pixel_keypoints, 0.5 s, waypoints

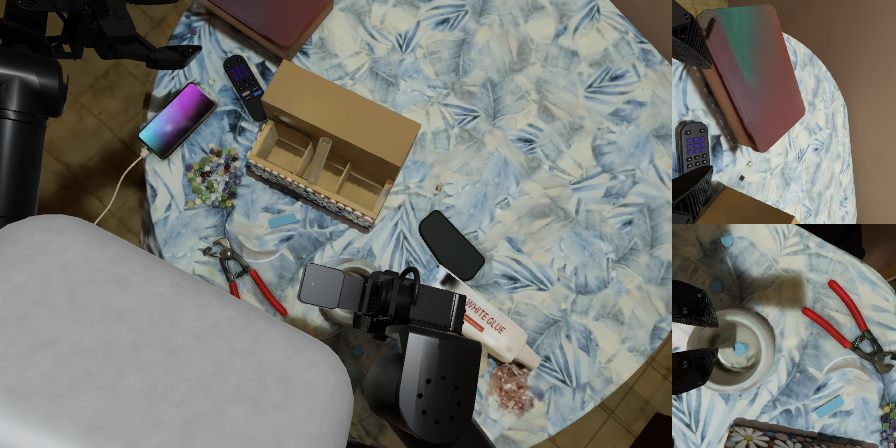R 39 123 808, -21 12 97, 22 -96 17, 20. L -234 -329 850, 73 -26 63, 45 88 -15, 92. Camera 917, 0 -18 -98

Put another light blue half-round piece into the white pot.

R558698509529704507536661508
